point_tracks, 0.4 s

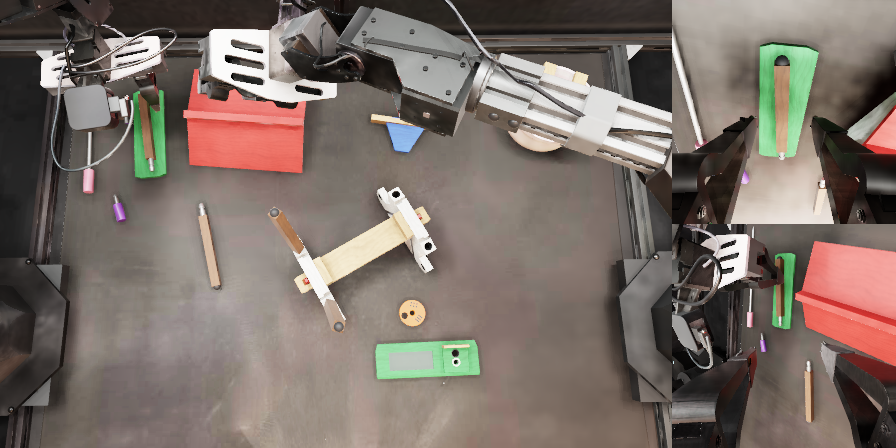R -125 -156 567, -67 -5 74, 74 -4 67, 49. L -284 -165 710, 7 43 90, 98 -20 2, 42. Camera 705, -1 -20 -98
0: (289.5, 67.9, 0.478)
1: (198.4, 82.7, 0.543)
2: (252.4, 91.6, 0.590)
10: (95.7, 46.0, 0.602)
11: (159.3, 104.7, 0.711)
12: (116.3, 113.1, 0.710)

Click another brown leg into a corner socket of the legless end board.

0: (289.5, 67.8, 0.478)
1: (198.0, 82.5, 0.543)
2: (252.7, 91.6, 0.590)
10: (104.4, 59.9, 0.621)
11: (163.9, 116.7, 0.729)
12: (121.7, 124.3, 0.727)
